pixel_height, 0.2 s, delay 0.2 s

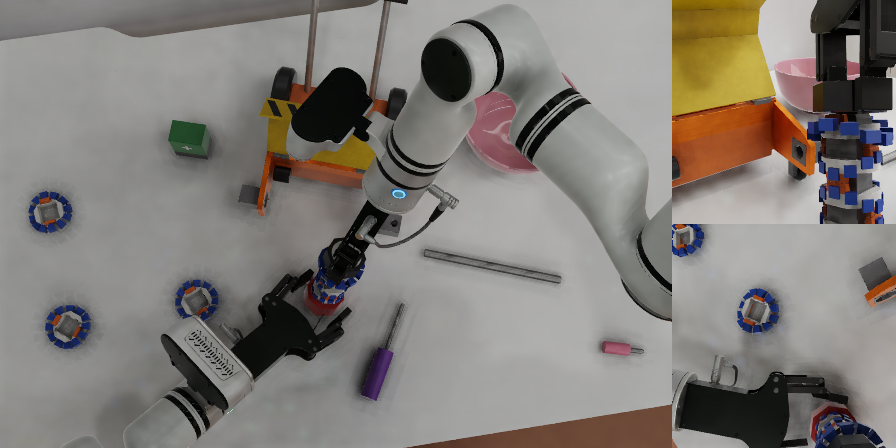R 13 853 188, -28 92 -28, 47 39 79, 42. L -18 948 156, 66 39 64, 69 0 -72, 58. Camera 975, 0 97 25, 100 0 0

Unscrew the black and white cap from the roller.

R333273123519507479458 L319302021500500500501
